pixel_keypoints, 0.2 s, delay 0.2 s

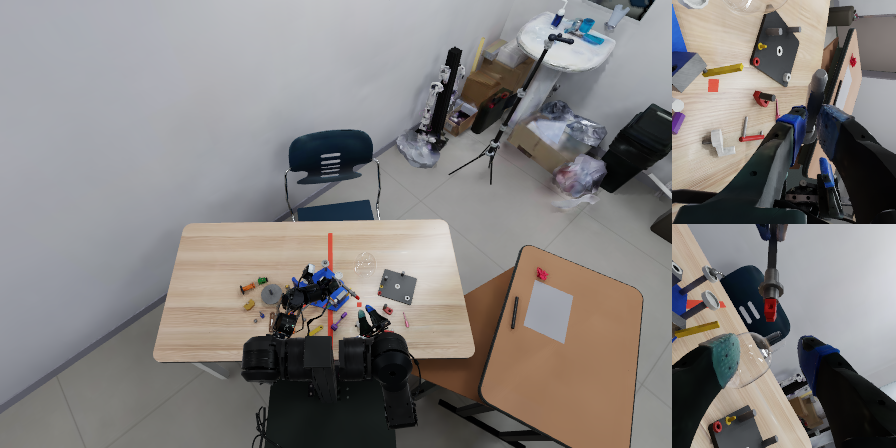R 97 297 1223, -44 -82 35, 48 -55 -69, 36. L 11 212 1233, 76 -13 64, 48 -55 -68, 8. Camera 1359, -1 -53 -85

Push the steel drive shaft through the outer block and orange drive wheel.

R543672502522627499530620505 L476603500504588503502591497
